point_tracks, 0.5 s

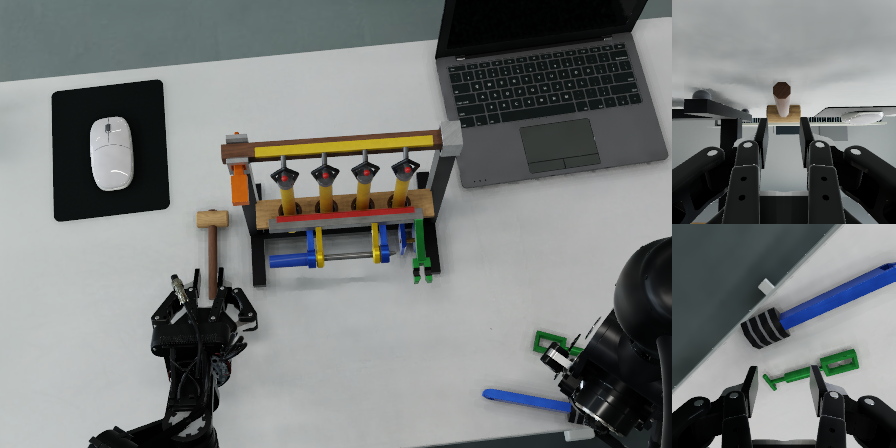R 320 203 1143, 18 16 97, -78 -57 24, 47. L -171 74 1221, -3 -65 76, -100 3 -2, 29. Camera 1212, 0 -33 -94
0: (599.4, 386.0, 1.027)
1: (612.1, 401.5, 1.135)
2: (566.7, 368.7, 1.151)
10: (202.6, 346.0, 1.130)
11: (191.3, 279.5, 1.221)
12: (227.7, 278.3, 1.222)

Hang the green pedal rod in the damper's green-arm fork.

0: (632.1, 368.1, 1.024)
1: (625.0, 358.2, 1.145)
2: (574.6, 374.1, 1.141)
10: (202.7, 345.9, 1.130)
11: (191.2, 279.5, 1.221)
12: (228.0, 278.3, 1.222)
